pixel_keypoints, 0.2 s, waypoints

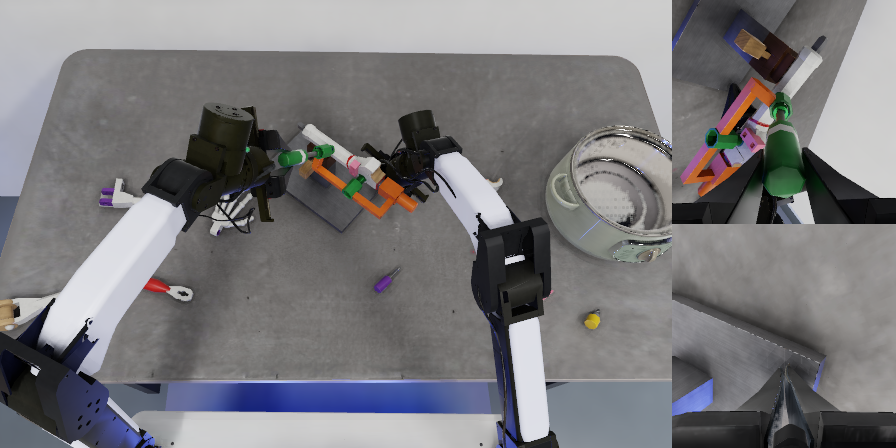R 79 -85 1043, -46 14 88, 74 61 29, 0. L -77 -102 798, 45 -22 87, -11 -98 -19, 23. Camera 928, 2 -43 -90

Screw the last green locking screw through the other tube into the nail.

R572420502534437503541446502 L412416518457392518458411512
